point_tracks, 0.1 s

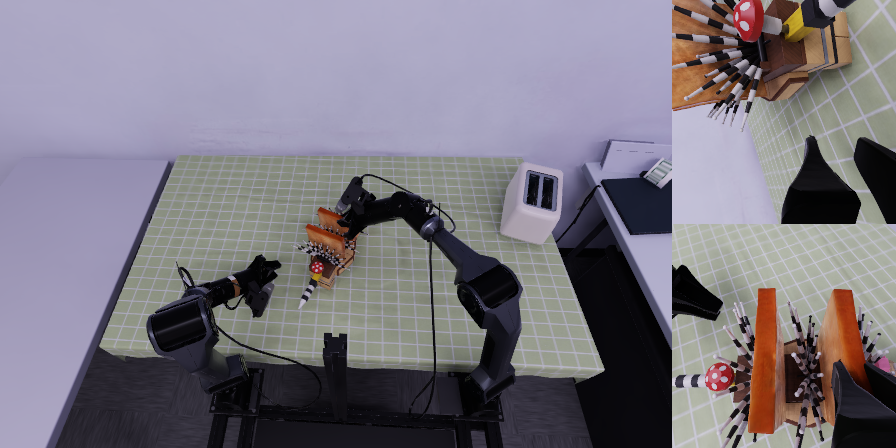R 19 -12 1002, -62 14 77, 45 -74 50, 12. L -171 129 1032, 65 -21 73, -34 78 53, 31. Camera 1016, -2 -57 -82
0: (374.2, 212.3, 0.909)
1: (340.5, 224.1, 0.994)
2: (345.8, 215.3, 1.010)
10: (238.6, 284.4, 0.944)
11: (272.5, 276.6, 1.046)
12: (277.1, 263.4, 1.019)

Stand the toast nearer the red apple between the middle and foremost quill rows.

0: (374.3, 212.9, 0.910)
1: (339.6, 226.7, 0.991)
2: (347.1, 214.1, 1.014)
10: (238.6, 284.4, 0.944)
11: (272.4, 276.6, 1.046)
12: (277.1, 263.3, 1.019)
